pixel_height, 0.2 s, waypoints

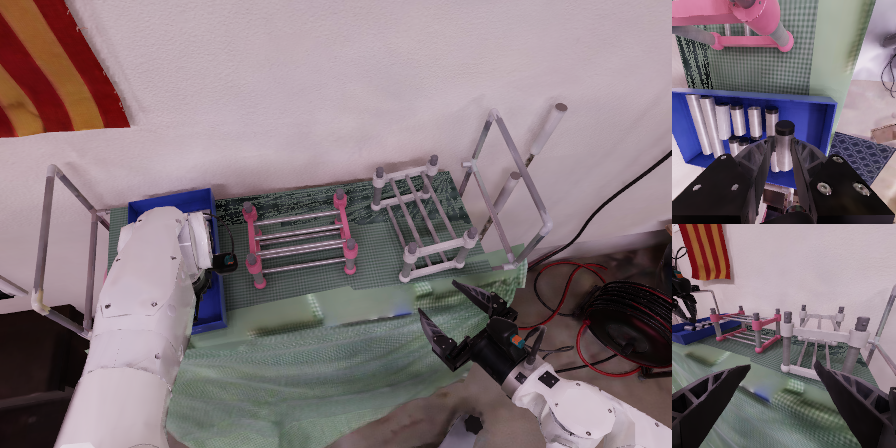R 185 732 256, -58 25 77, 80 3 59, 87. L -261 736 286, -18 97 15, 23 19 -95, 21. Camera 813, 0 87 50, 100 0 0

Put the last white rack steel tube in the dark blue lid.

R443306082500500500501 L190292069498501503479
